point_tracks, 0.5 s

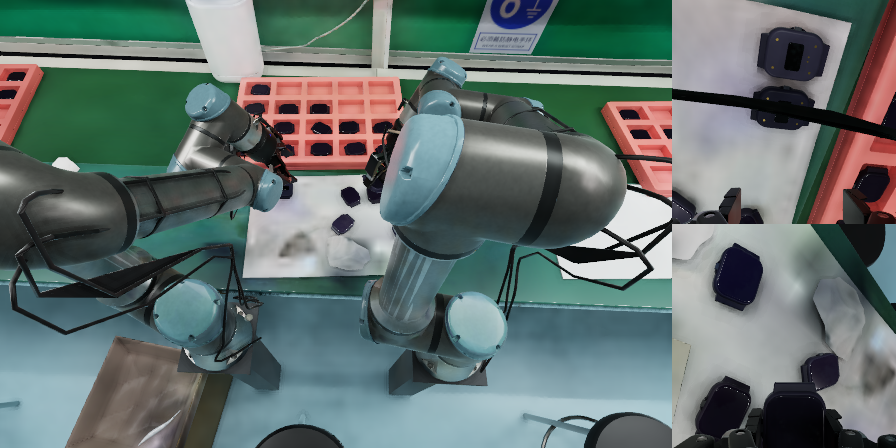R 96 -106 994, -44 66 61, -69 19 -70, 46. L -114 -143 1005, 43 27 86, -19 -91 38, 74. Camera 930, 0 -47 -88
0: (400.1, 144.4, 0.920)
1: (382.5, 180.3, 1.017)
2: (366.0, 183.3, 0.970)
10: (263.1, 146.9, 0.902)
11: (288.3, 152.2, 1.023)
12: (293.6, 183.7, 0.988)

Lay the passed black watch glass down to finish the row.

0: (393.0, 124.0, 0.937)
1: (357.4, 160.4, 0.975)
2: (353.5, 157.1, 0.951)
10: (254.2, 148.4, 0.874)
11: (291.1, 139.3, 0.974)
12: (303.3, 170.6, 0.941)
